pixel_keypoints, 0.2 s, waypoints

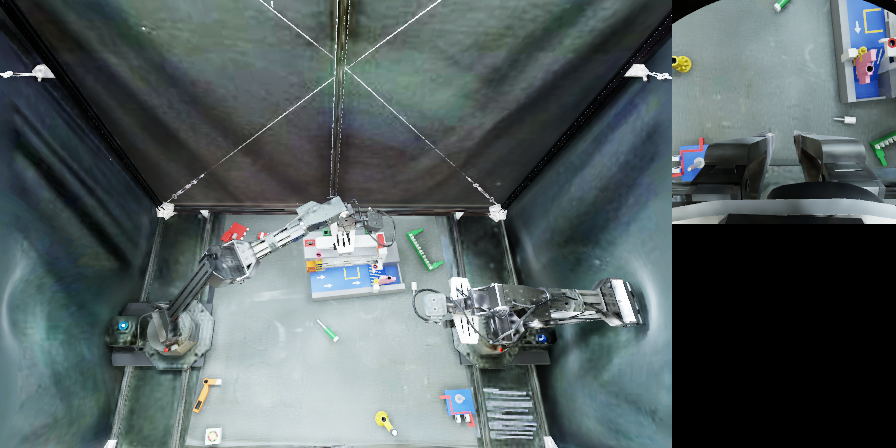R 269 239 966, -31 40 86, -1 -91 42, 16. L 16 54 1144, 6 43 90, -11 -89 43, 37. Camera 1219, 3 -43 -90

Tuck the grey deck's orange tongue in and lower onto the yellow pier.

R634626500606653498604628502 L502500500504522493505531507
